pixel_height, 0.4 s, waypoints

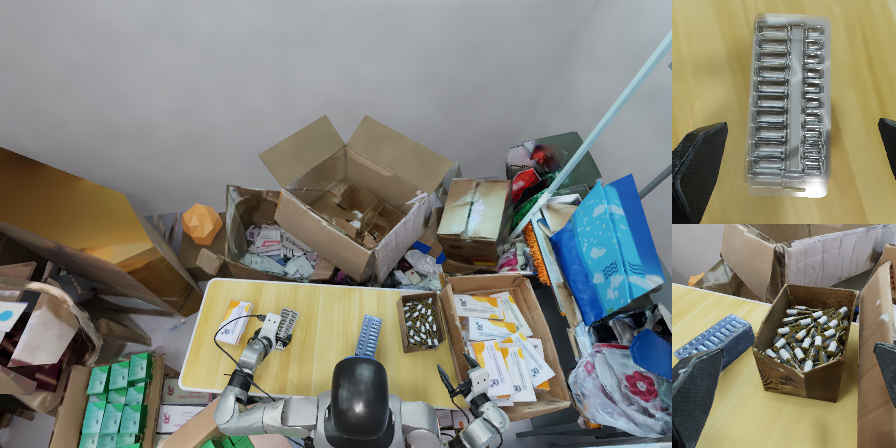R 330 1028 235, -36 26 90, 93 6 36, 82. L -201 1179 366, 22 78 58, 94 -2 -33, 82. Camera 1249, 0 82 57, 100 0 0

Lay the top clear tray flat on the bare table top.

L278331076502500500500
